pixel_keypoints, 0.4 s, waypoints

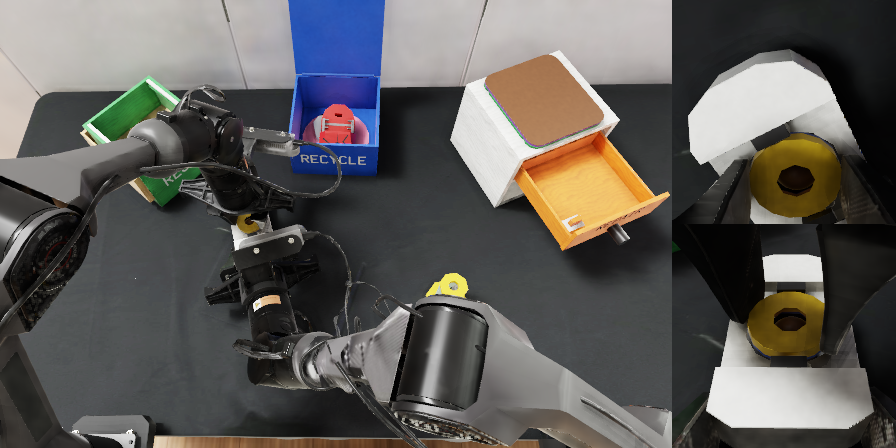R -122 40 759, -25 -54 80, 95 -29 11, 60. L -135 -10 760, 5 43 90, 98 13 -12, 38. Camera 718, -3 -44 -90

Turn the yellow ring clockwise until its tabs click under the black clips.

R432616500390552499450525501 L394432501434501498391483504
